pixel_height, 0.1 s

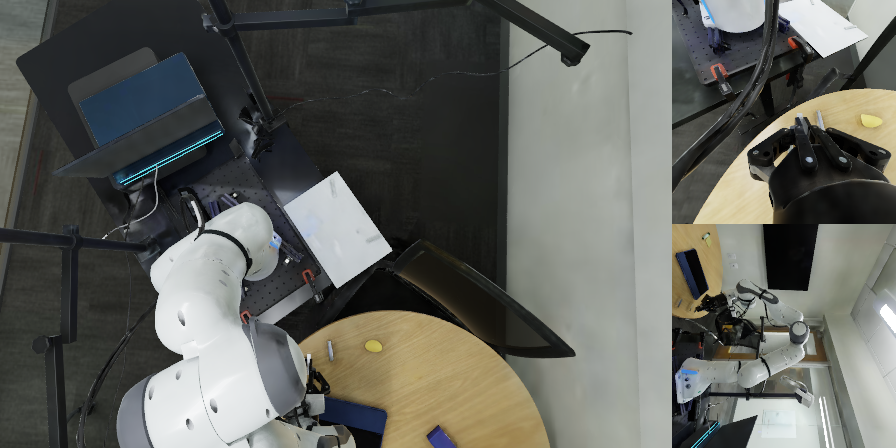R -83 1022 -282, 1 77 64, 100 -4 3, 9. Camera 1067, -1 99 12, 100 1 0

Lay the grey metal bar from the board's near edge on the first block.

R305371016504498505491
